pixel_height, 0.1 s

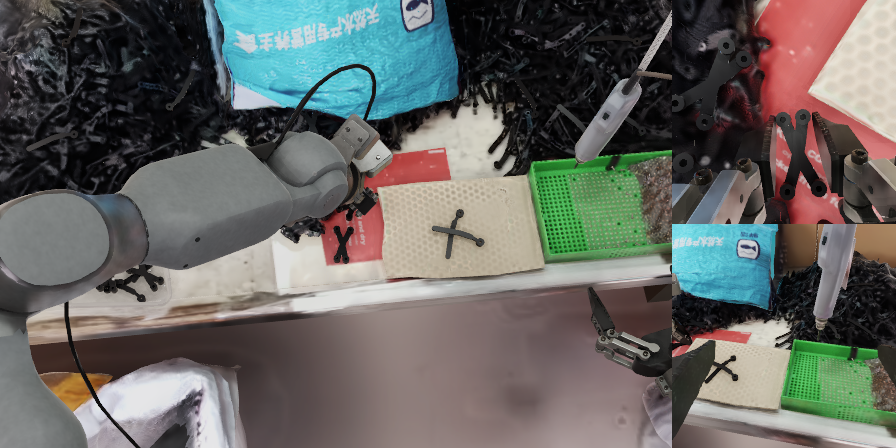R 339 911 319, -26 26 93, 96 -1 27, 100. L 39 1127 527, 23 91 33, 70 8 -71, 23. Camera 1143, 0 92 39, 100 0 0

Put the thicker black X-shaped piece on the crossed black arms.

L362191023500500500490
